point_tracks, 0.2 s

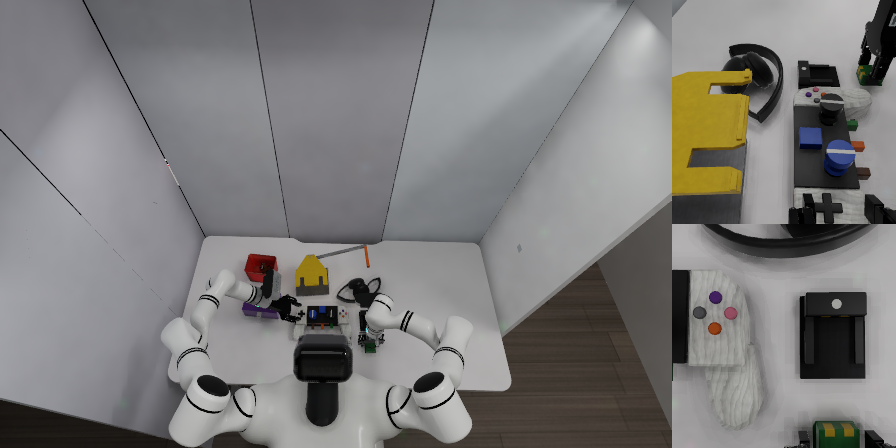R 123 428 1301, -1 58 82, 100 -3 3, 50. L -140 315 1306, 66 42 63, 3 82 -58, 46. Camera 1337, 1 -57 -82
0: (373.4, 332.1, 1.203)
1: (360.5, 343.7, 1.300)
2: (379.9, 342.9, 1.302)
10: (271.4, 302.0, 1.231)
11: (296.7, 320.3, 1.287)
12: (297.3, 302.8, 1.325)

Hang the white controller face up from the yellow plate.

0: (373.4, 331.6, 1.203)
1: (360.4, 343.3, 1.299)
2: (379.9, 342.5, 1.302)
10: (271.4, 302.1, 1.231)
11: (296.7, 320.4, 1.288)
12: (297.3, 302.8, 1.326)
